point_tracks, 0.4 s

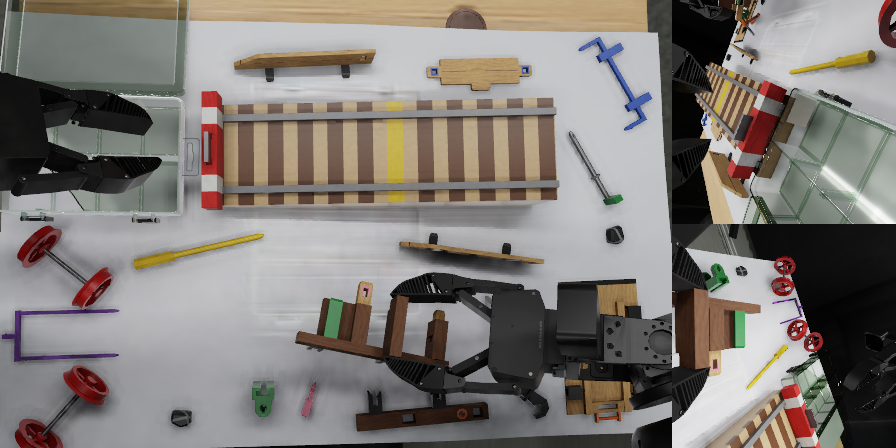R 58 105 590, -93 -2 36, 16 -92 36, 60. L -182 -75 558, 72 -1 69, -30 -90 31, 39. Camera 699, 9 -7 -99
0: (519.2, 338.9, 0.547)
1: (389.2, 368.5, 0.576)
2: (398.8, 289.9, 0.604)
10: (2.9, 132.8, 0.475)
11: (137.5, 118.8, 0.567)
12: (150.3, 172.8, 0.549)

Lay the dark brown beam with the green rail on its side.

0: (512.7, 347.4, 0.513)
1: (377.8, 346.9, 0.552)
2: (383.3, 304.7, 0.556)
10: (-13.2, 141.5, 0.459)
11: (123.6, 126.8, 0.556)
12: (145.1, 171.0, 0.528)
